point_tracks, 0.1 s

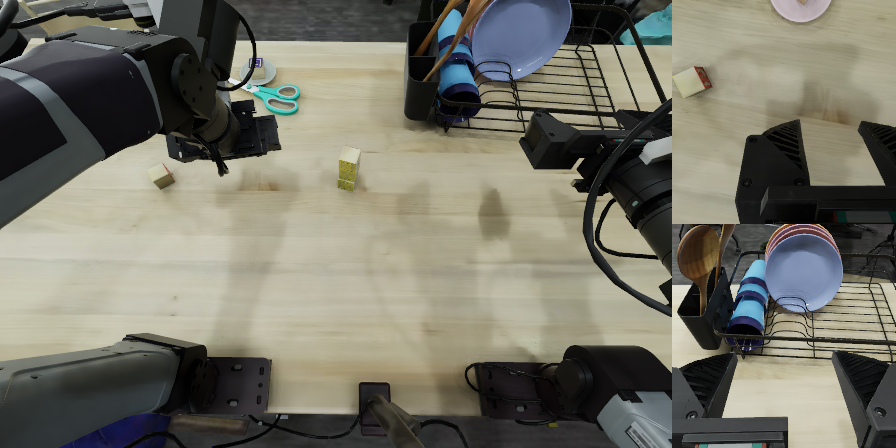R 304 -134 395, 0 -78 63, 100 0 0, 93. L -156 -117 512, -8 -2 100, 99 -15 8, 60. Camera 526, 0 -41 -91
0: (647.2, 182.4, 0.319)
1: (541.4, 112.6, 0.395)
2: (634.4, 113.2, 0.395)
10: (213.7, 128.2, 0.392)
11: (261.7, 145.8, 0.515)
12: (210.3, 152.5, 0.509)

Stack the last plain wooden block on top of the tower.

0: (647.2, 182.4, 0.319)
1: (541.5, 112.4, 0.394)
2: (634.6, 113.0, 0.395)
10: (191.6, 128.7, 0.389)
11: (243.2, 142.2, 0.512)
12: (191.5, 152.3, 0.505)
